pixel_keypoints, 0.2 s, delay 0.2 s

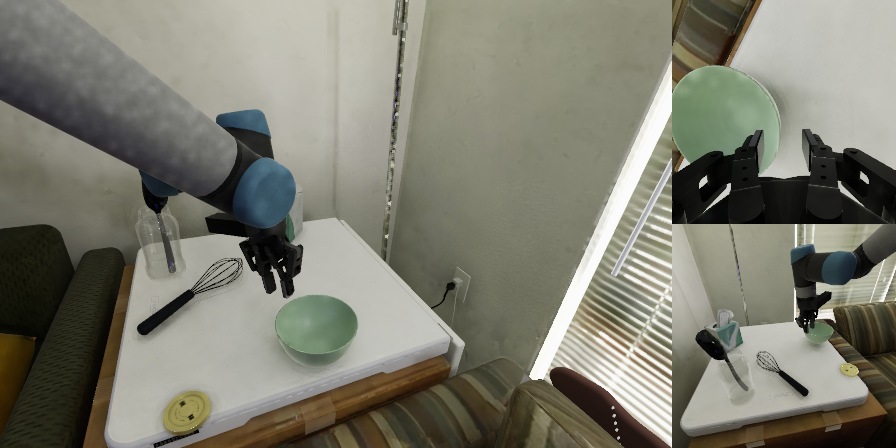R -105 112 604, 14 94 33, -83 -7 55, 35. Camera 492, 5 -89 -45

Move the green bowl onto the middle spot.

R433507504457601505437594500
